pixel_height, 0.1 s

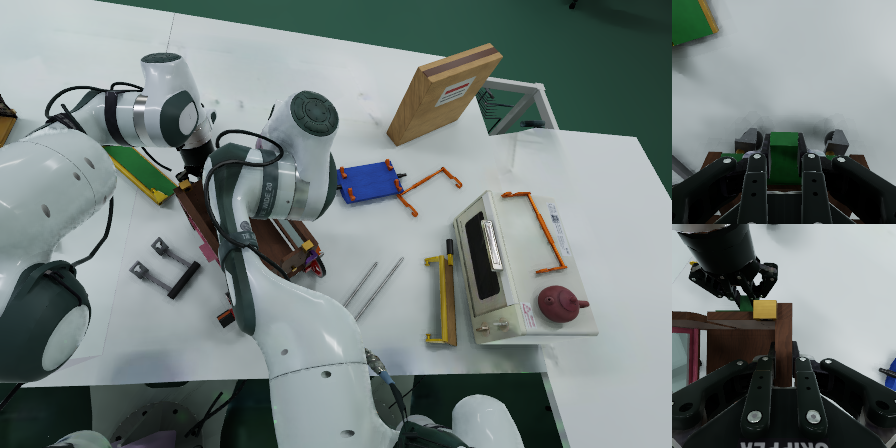R -49 660 431, -25 92 30, 78 1 62, 18. L -170 805 457, 18 95 -24, 79 1 61, 25. Camera 868, 17 89 43, 98 -19 0

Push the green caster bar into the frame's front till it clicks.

R260175201496500500483 L213192054502501502475
